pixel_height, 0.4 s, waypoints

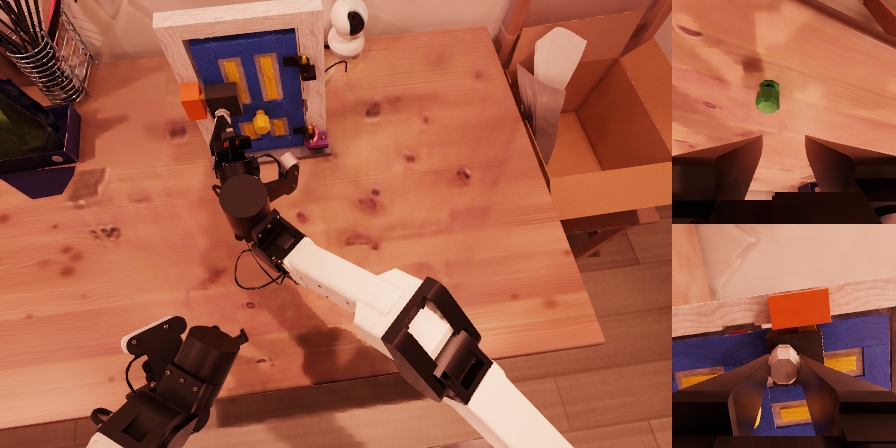R -180 569 420, -33 -3 94, 14 -99 1, 24. L -218 682 98, -26 81 52, -88 2 -47, 39. Camera 752, 0 91 40, 100 0 0

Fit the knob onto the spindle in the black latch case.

R222127183500500500476 L192345069501498503499
